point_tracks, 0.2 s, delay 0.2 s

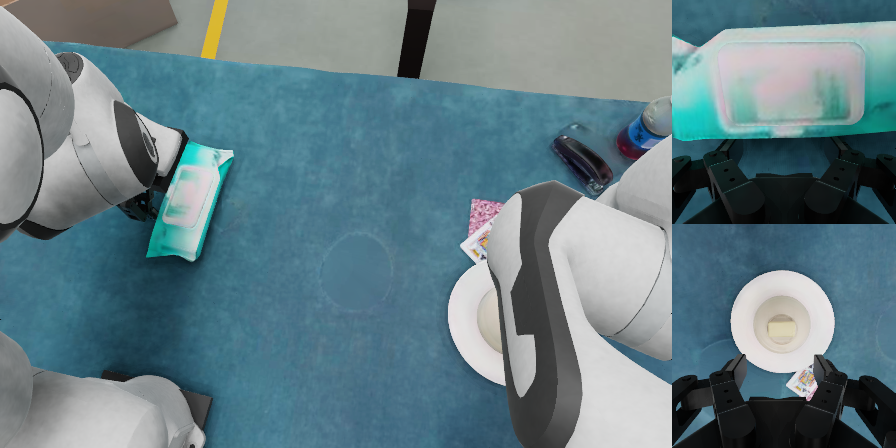R 284 76 711, -1 38 92, -97 -24 9, 63. L -289 -55 938, 9 35 93, -27 91 -32, 76. Camera 891, 0 -32 -95
0: (602.5, 252.2, 0.600)
1: (592.6, 292.0, 0.707)
2: (527.0, 275.5, 0.715)
10: (132.6, 157.9, 0.826)
11: (152.4, 217.0, 0.923)
12: (173.7, 165.8, 0.953)

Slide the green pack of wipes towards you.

0: (600.7, 253.1, 0.598)
1: (590.7, 292.9, 0.705)
2: (524.8, 276.0, 0.712)
10: (167.7, 169.0, 0.813)
11: (183.3, 227.7, 0.910)
12: (205.9, 175.8, 0.940)
